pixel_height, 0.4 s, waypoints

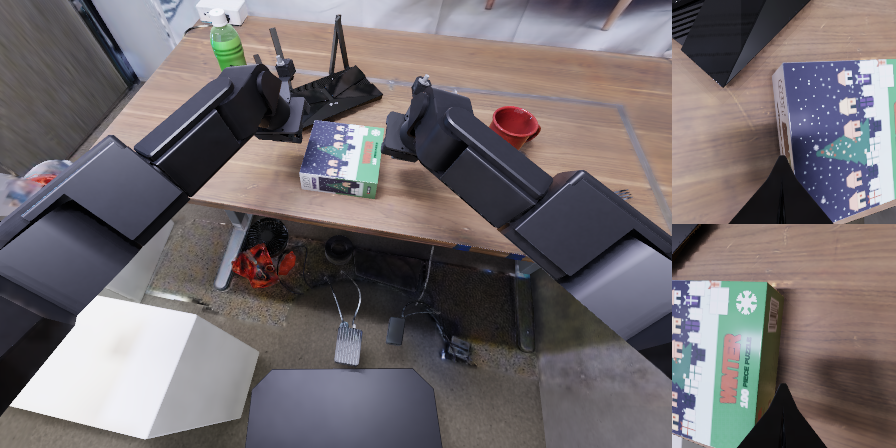R 118 445 420, -20 90 39, 97 24 -7, 0. L -76 439 456, 33 89 30, 93 -25 -27, 0. Base. Camera 516, 0 87 50, 100 0 0

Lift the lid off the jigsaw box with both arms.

R393152073500500500500 L299138077500500500500 B499500500
